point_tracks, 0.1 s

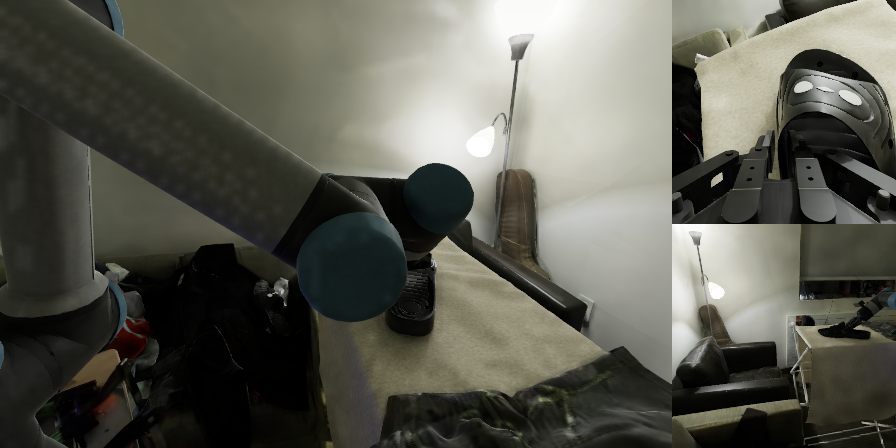R 104 81 587, -3 39 92, 98 20 -5, 13. Camera 447, -3 -94 -33
0: (402.4, 244.7, 0.476)
1: (379.6, 262.4, 0.588)
2: (396.0, 265.9, 0.586)

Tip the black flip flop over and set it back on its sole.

0: (402.5, 244.8, 0.476)
1: (376.6, 261.9, 0.588)
2: (399.1, 266.7, 0.586)
